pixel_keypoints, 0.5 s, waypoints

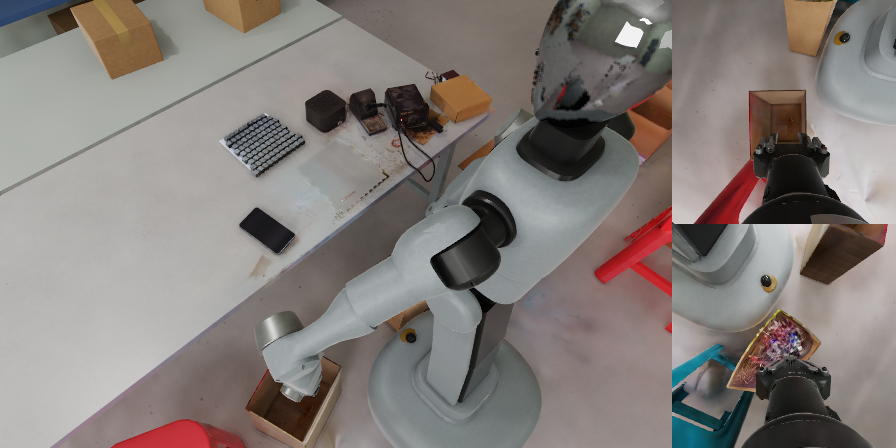R 290 135 1695, -19 54 82, -95 -31 -1, 2. L -97 501 1406, -3 40 92, 87 46 -17, 49. Camera 1105, 0 -57 -82

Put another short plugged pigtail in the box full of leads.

R593541551581563548578561548 L468736500479749500458730501
